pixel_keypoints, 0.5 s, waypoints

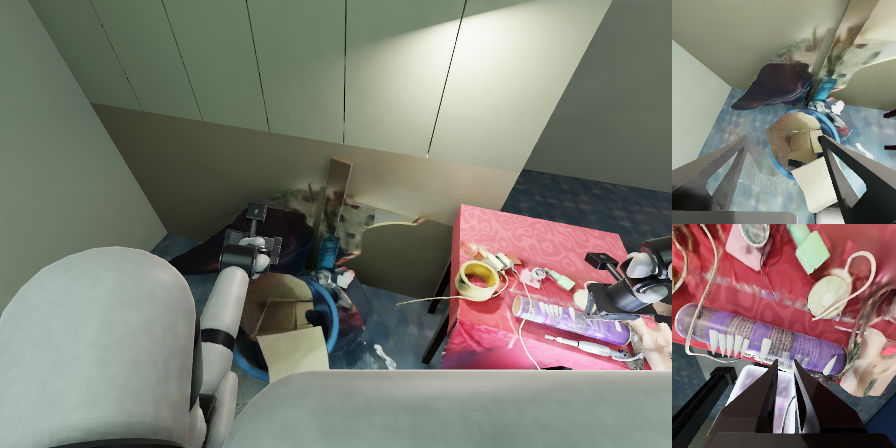R 582 206 682, 1 62 79, 100 3 -3, 18. L -215 53 810, -11 -7 99, 98 17 12, 89. Base. Camera 712, 0 -69 -72

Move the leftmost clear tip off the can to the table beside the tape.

R790603516743637512760638513 L413540500441534500400524500 B500500500
